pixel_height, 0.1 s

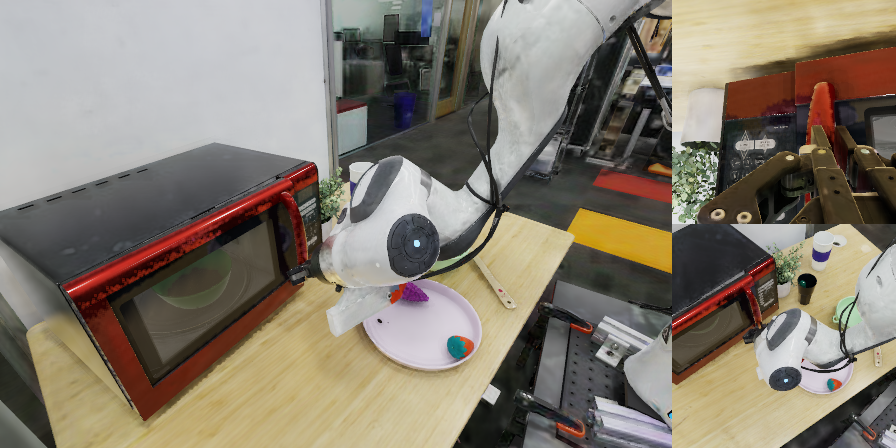R -61 426 513, -43 64 64, -82 2 -57, 12. Camera 554, 0 53 85, 100 0 0

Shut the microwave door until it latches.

R295263124499501501501
